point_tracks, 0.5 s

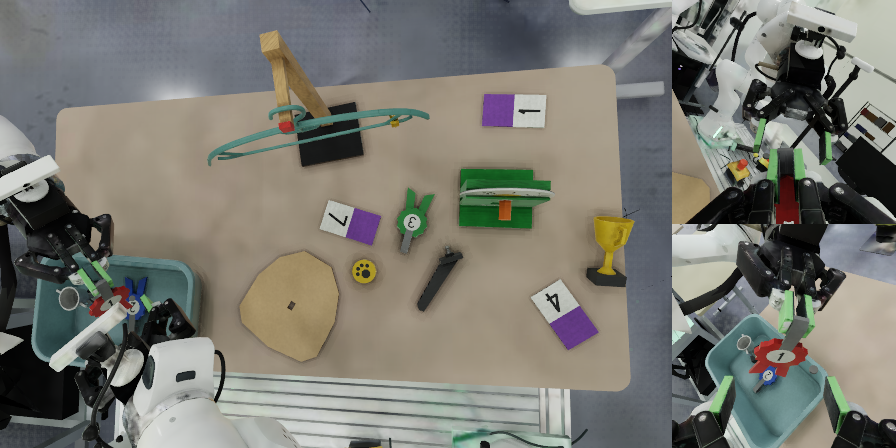R -298 135 596, -63 -40 67, 71 -63 30, 80. L -325 79 590, 70 68 -23, -67 51 -53, 14. Camera 860, -19 -6 -98
0: (150.3, 376.7, 0.516)
1: (88.2, 347.8, 0.581)
2: (151.0, 297.1, 0.611)
10: (51.0, 222.6, 0.617)
11: (86.6, 289.4, 0.580)
12: (110.7, 274.9, 0.599)

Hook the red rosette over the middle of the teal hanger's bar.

0: (142.6, 364.1, 0.533)
1: (82.3, 335.5, 0.596)
2: (144.1, 287.4, 0.626)
10: (51.4, 222.4, 0.617)
11: (92.0, 286.2, 0.584)
12: (106.2, 277.7, 0.595)
